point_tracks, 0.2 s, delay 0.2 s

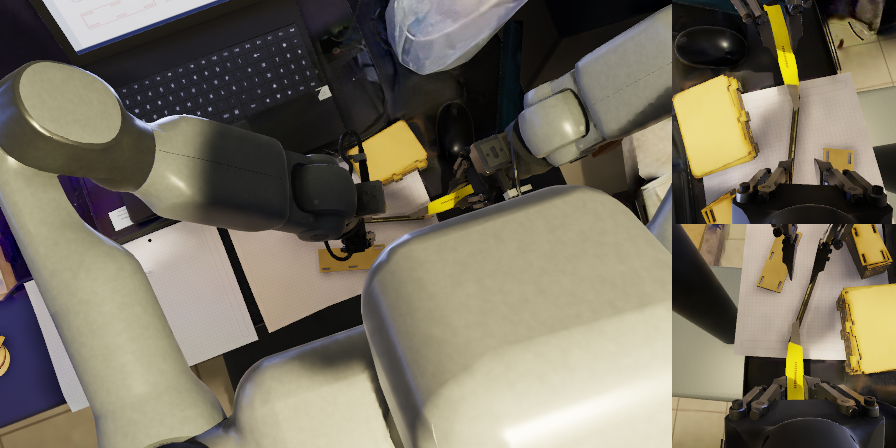R 179 -38 1267, -28 29 92, -42 -90 15, 20. L 52 6 1269, 29 10 95, 16 98 -16, 26. Camera 1283, 0 -16 -99
0: (490.1, 171.3, 1.157)
1: (460.3, 210.3, 1.264)
2: (448.7, 186.8, 1.270)
10: (348.2, 219.0, 1.154)
11: (372.8, 242.5, 1.265)
12: (367.9, 213.0, 1.272)

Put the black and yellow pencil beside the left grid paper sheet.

0: (499.5, 164.5, 1.159)
1: (467.2, 200.6, 1.267)
2: (459.0, 183.3, 1.271)
10: (358.6, 209.2, 1.155)
11: (380.0, 235.5, 1.266)
12: (376.8, 205.7, 1.273)
